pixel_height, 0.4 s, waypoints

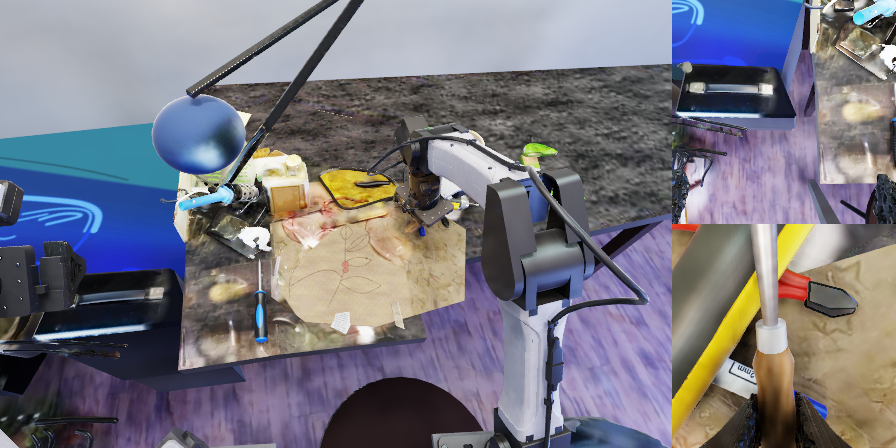R 183 680 450, 16 98 10, 55 0 -84, 18. L -343 397 192, -9 82 57, 99 4 10, 94. Camera 709, 0 84 54, 100 0 0

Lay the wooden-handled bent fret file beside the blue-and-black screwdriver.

R416200112500501499494 L036270313499500500500
